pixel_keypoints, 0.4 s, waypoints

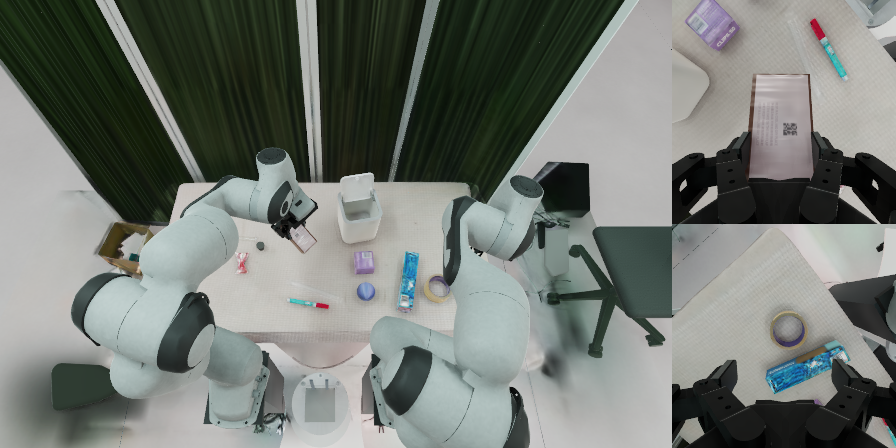R 389 87 1058, -3 51 86, -61 67 -42, 85. L -126 16 1150, 8 54 84, -67 65 -36, 51. Camera 1250, 2 -51 -86

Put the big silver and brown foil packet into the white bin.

R663522488656533489636573488 L446472454441516461460490465
